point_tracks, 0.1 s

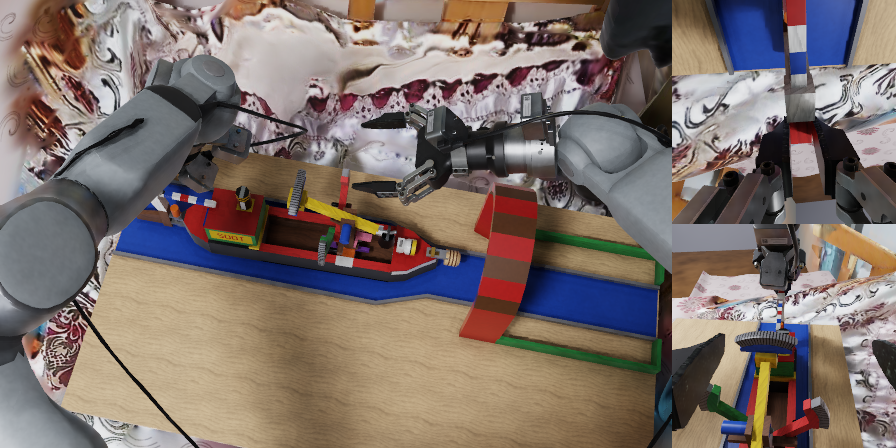R 30 -89 1025, -94 1 34, 13 -90 41, 91. L -292 -54 1156, -48 28 83, -17 90 -40, 14. Camera 1290, 0 -40 -92
0: (450.9, 151.7, 0.984)
1: (353.9, 193.6, 1.002)
2: (364.4, 119.5, 1.048)
10: (160.3, 157.8, 1.056)
11: (133.3, 197.1, 1.149)
12: (139.4, 176.8, 1.163)

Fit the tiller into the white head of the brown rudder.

0: (450.9, 151.8, 0.984)
1: (353.9, 193.8, 1.002)
2: (364.5, 119.4, 1.048)
10: (161.8, 158.3, 1.057)
11: (133.4, 201.8, 1.147)
12: (142.0, 173.9, 1.166)
